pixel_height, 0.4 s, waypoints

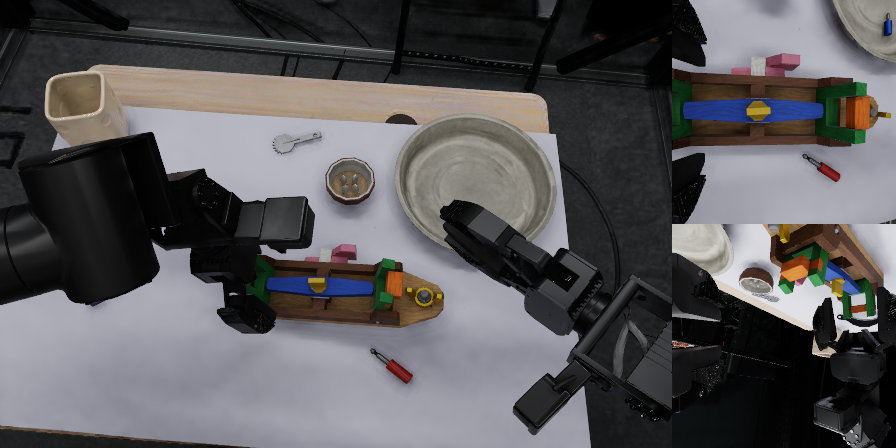R 131 556 251, -70 24 67, -26 -96 7, 26. L -72 691 221, 38 92 -5, -10 -1 -99, 82. Camera 759, 0 91 41, 100 0 0

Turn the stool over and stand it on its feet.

R452223203500500500499 L295293038500500500500
